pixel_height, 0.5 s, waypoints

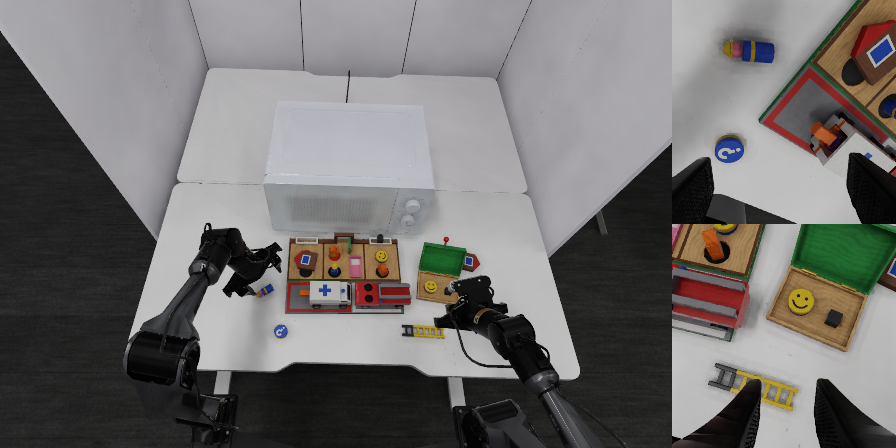R 305 889 319, -12 85 52, 98 0 22, 30. L -156 913 397, 26 96 6, 72 -23 65, 75. Camera 1073, 2 85 52, 100 -2 0

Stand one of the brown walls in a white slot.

R456311193500497500501 L293253098468437486499
